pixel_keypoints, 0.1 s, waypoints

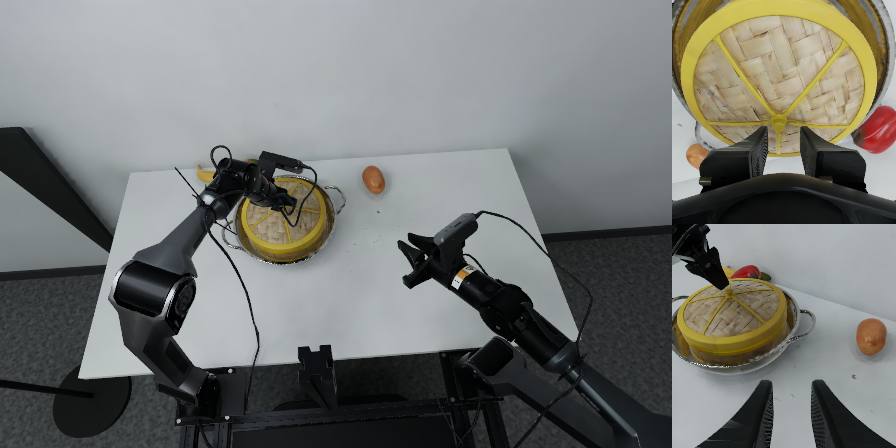R 144 37 730, -56 -44 70, 79 -52 31, 20. L -147 -56 896, 14 15 98, -94 -28 18, 29. Camera 914, -2 -49 -87

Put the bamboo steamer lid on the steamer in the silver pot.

R619575499563537498580519501 L358482387368485402393486409
